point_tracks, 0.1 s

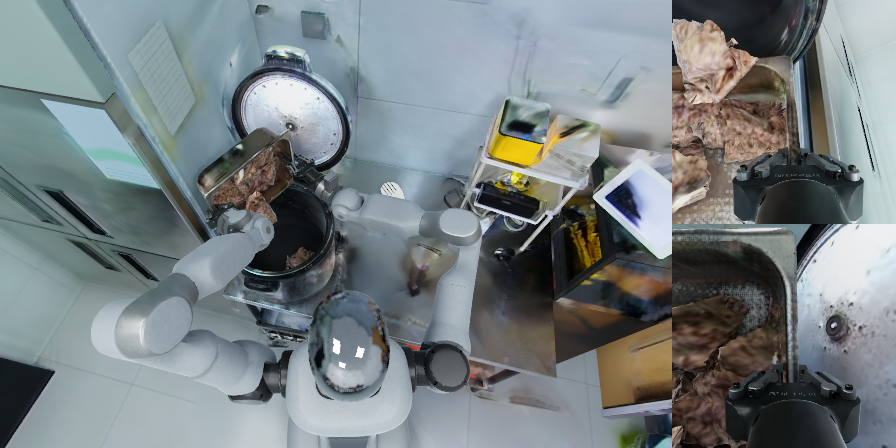R -180 -242 1232, -72 -63 28, 69 -63 37, 15. L -380 -46 1115, -58 -24 78, -72 60 -35, 12. Camera 1374, -2 -52 -85
0: (307.5, 173.0, 1.199)
1: (278.4, 154.6, 1.225)
2: (286.1, 148.9, 1.238)
10: (224.3, 217.6, 1.022)
11: (206.1, 211.9, 1.110)
12: (215.0, 205.6, 1.121)

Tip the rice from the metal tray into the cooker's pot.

0: (311.0, 179.1, 1.199)
1: (284.9, 156.7, 1.224)
2: (289.5, 153.6, 1.231)
10: (222.2, 218.4, 1.022)
11: (205.5, 207.5, 1.108)
12: (211.2, 203.8, 1.115)
